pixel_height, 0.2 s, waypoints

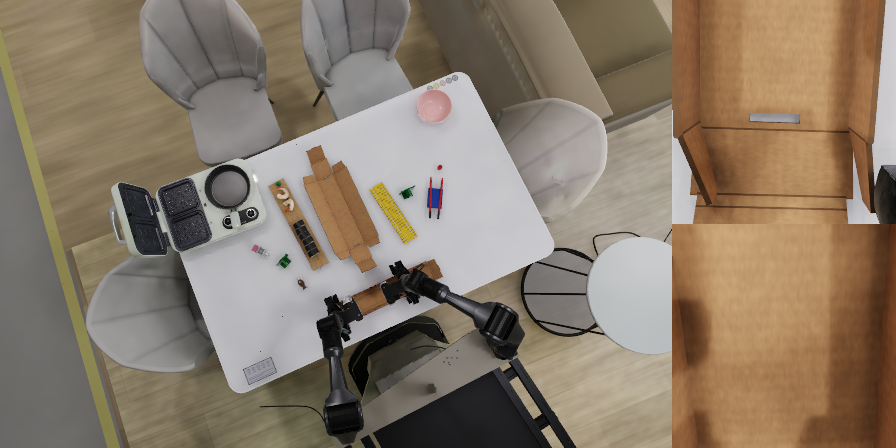R 226 1484 -1, -8 100 -3, -42 0 91, 79. L 9 1451 -102, 19 98 9, 40 0 -92, 83. Camera 1497, -1 99 15, 100 1 0

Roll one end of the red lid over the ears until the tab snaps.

R402285015500500499498 L339316055500494499501
